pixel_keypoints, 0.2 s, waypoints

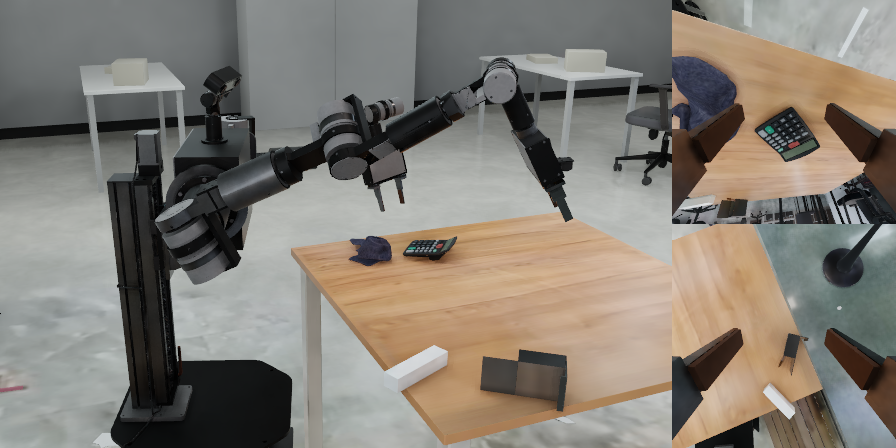R 439 -33 1412, 47 83 29, -4 35 -94, 74. L 178 -65 2304, 24 95 21, 81 -31 50, 74. Base. Head -14 36. Camera 851, 0 -94 -34

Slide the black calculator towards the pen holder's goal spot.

R700396500717464500730487500 L550423492568472495548485490 B500500500 E500500
